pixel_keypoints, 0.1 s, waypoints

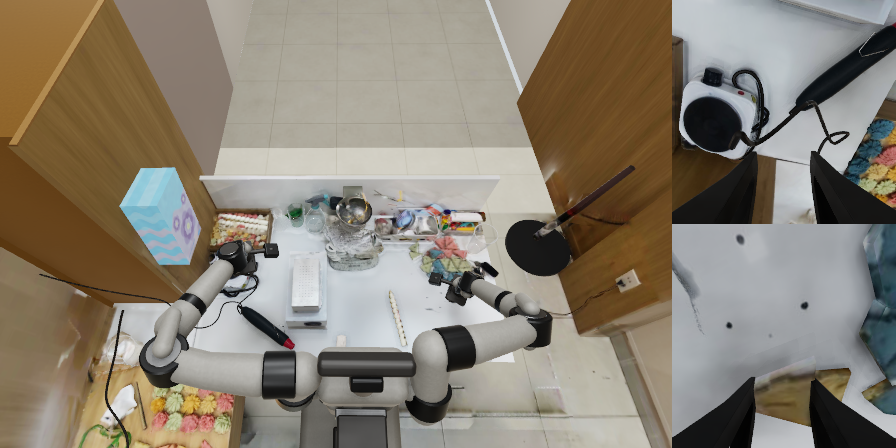R 435 271 1337, 1 48 88, 43 -80 43, 32. L -280 144 1149, 1 50 86, 24 84 -49, 33. Camera 1346, -1 -50 -86

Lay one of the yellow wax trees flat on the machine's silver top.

R626594497615618497618603494 L404543500414580498412554502
